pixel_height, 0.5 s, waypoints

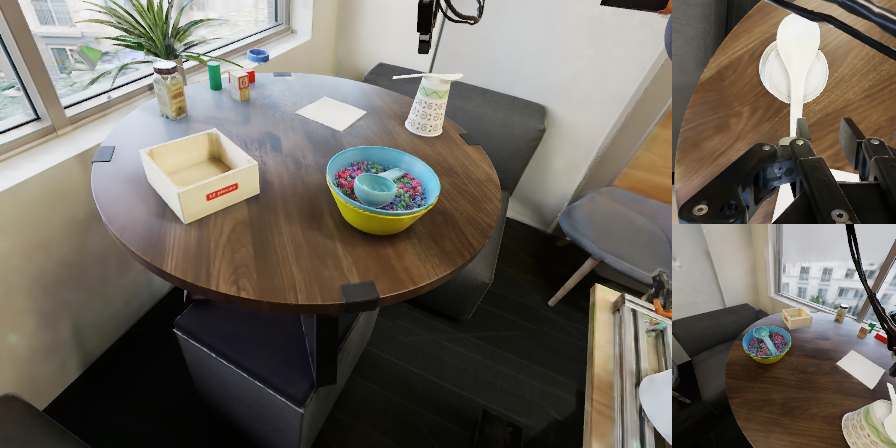R 199 216 786, 13 99 -4, -31 0 -95, 29. Camera 393, 7 67 74, 99 -10 0

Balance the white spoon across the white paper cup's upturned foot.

R425045178500500500499
